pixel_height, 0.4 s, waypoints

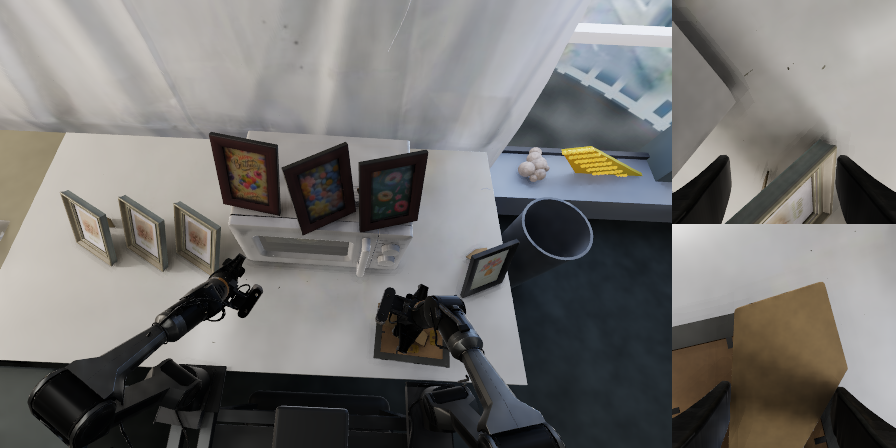R 181 894 165, -18 98 9, 41 -1 91, 58. L -263 889 271, -9 87 49, -59 35 -73, 59. Camera 992, 2 90 43, 100 -2 0

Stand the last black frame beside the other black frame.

R366298175500533538460 L236285129490440445499
